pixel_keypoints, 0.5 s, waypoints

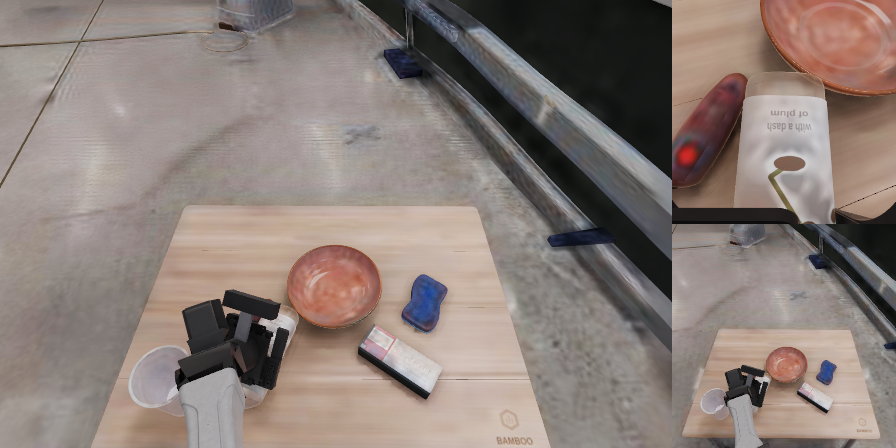R -144 268 711, 23 10 97, 94 22 -25, 63. Camera 741, -1 -66 -75

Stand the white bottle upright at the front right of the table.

R428774277450763297473754313
